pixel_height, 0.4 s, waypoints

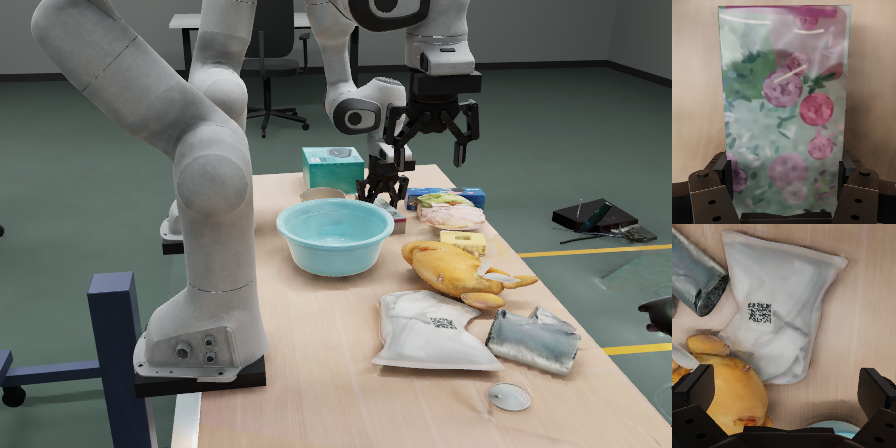R 150 321 954, 2 100 2, -99 2 -14, 85. L 119 626 1480, -2 100 0, -93 -2 -36, 51. Camera 658, 0 41 91, 100 -1 0

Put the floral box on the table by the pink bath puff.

L381212029500499499460
